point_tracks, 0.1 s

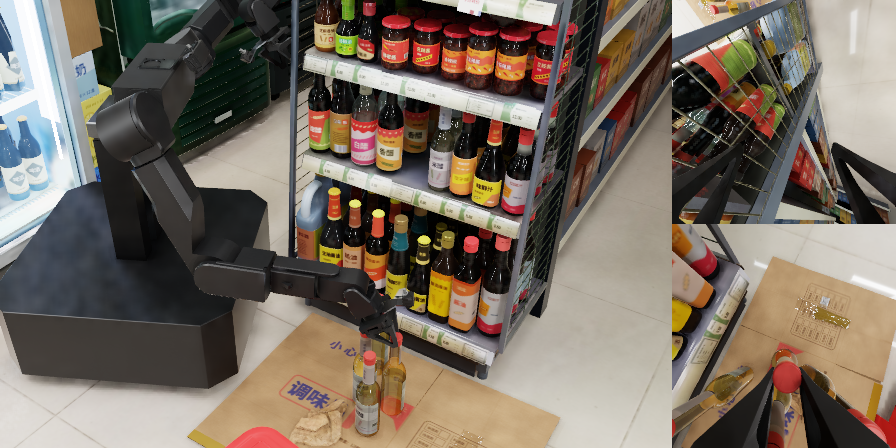R 134 266 1782, 54 75 38, -18 55 -82, 27. L -120 -428 2050, 55 73 42, -50 -11 86, 99. Camera 1467, 0 -83 -56
0: (366.8, 302.3, 1.737)
1: (395.3, 332.5, 1.801)
2: (392.9, 346.1, 1.763)
10: (264.4, 25.6, 2.000)
11: (281.0, 64.6, 2.101)
12: (301.2, 61.7, 1.998)

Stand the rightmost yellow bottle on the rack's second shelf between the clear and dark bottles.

0: (367.3, 301.4, 1.736)
1: (395.1, 335.4, 1.790)
2: (394.1, 341.2, 1.774)
